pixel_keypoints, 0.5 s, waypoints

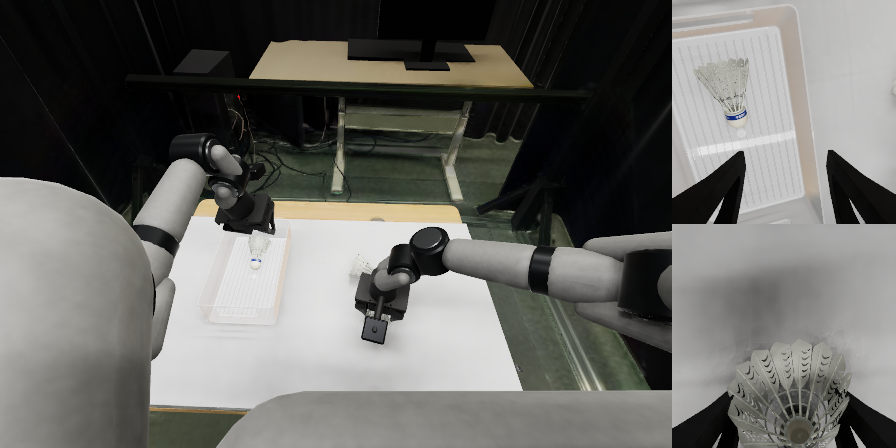R 93 196 724, 0 70 71, -96 -20 19, 52. L -163 12 720, 23 49 84, 96 0 -26, 52. Base. Camera 693, 0 -70 -71

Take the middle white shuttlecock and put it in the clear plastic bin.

R544582485553636489523625485 L397465496441511493410510498 B500500500
